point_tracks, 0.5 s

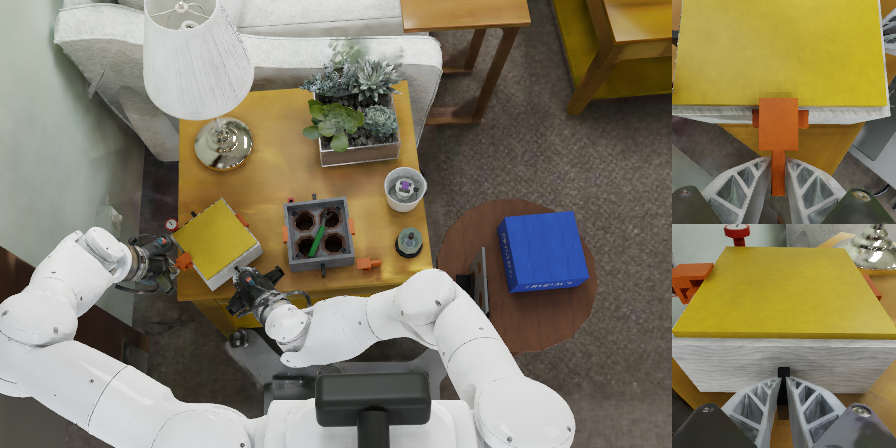R -218 116 1440, -51 -39 77, 77 -60 21, 9. L -367 103 1414, 28 12 95, 64 72 -28, 8. Camera 1423, -1 -35 -94
0: (263.3, 299.3, 1.348)
1: (236.2, 278.2, 1.437)
2: (246.3, 270.5, 1.443)
10: (143.0, 266.2, 1.300)
11: (177.0, 273.9, 1.410)
12: (170.0, 264.8, 1.418)

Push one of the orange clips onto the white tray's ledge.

0: (263.7, 299.4, 1.348)
1: (238.2, 277.1, 1.438)
2: (245.2, 271.7, 1.442)
10: (148.9, 262.6, 1.302)
11: (182.0, 268.8, 1.413)
12: (177.0, 262.2, 1.419)
